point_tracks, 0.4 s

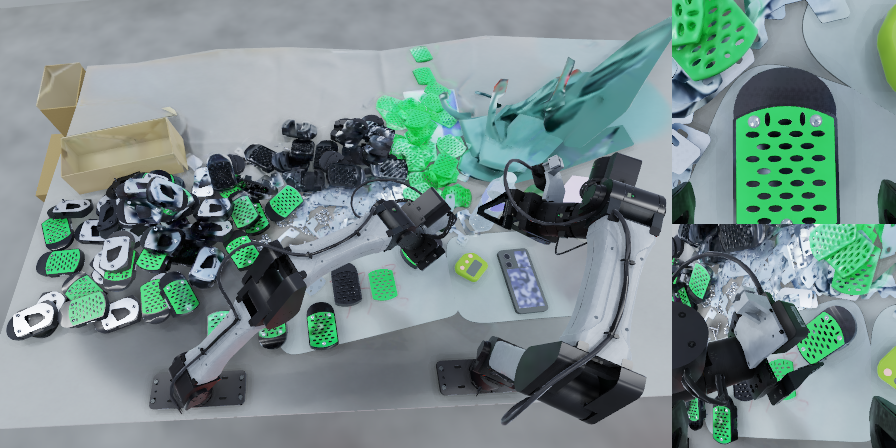R 308 -14 744, -54 -6 84, 81 25 54, 89. L 199 45 938, 39 19 90, 56 73 -40, 86. Camera 924, -1 -47 -88
0: (564.6, 219.8, 0.643)
1: (481.9, 208.7, 0.715)
2: (515.7, 223.5, 0.773)
10: (408.3, 234.5, 0.830)
11: (434.5, 260.0, 0.917)
12: (405.9, 226.5, 0.959)

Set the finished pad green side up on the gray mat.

0: (564.6, 219.8, 0.643)
1: (481.7, 208.6, 0.715)
2: (515.8, 223.5, 0.774)
10: (408.2, 232.8, 0.821)
11: (435.7, 257.9, 0.907)
12: (406.8, 224.4, 0.949)
